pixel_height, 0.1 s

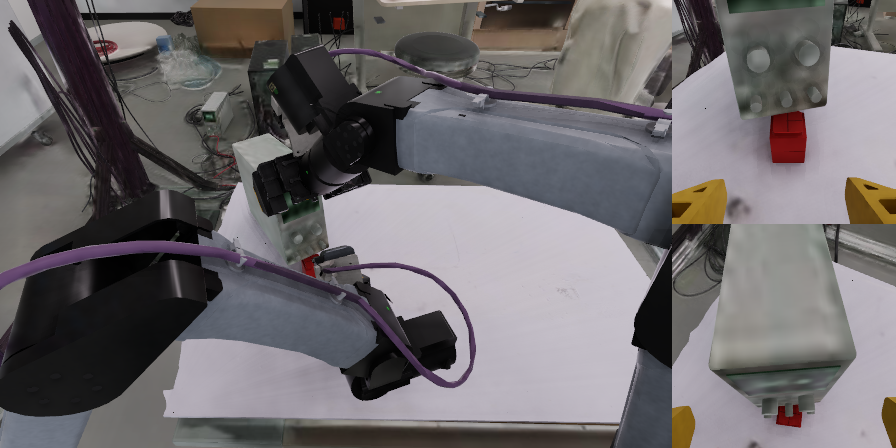R -46 351 436, -32 74 60, 88 0 48, 92. L -16 476 348, -31 31 90, 94 0 33, 56. Camera 552, 0 70 71, 100 0 0

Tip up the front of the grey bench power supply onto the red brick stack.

R306184209499498499501 L325287076500500500501
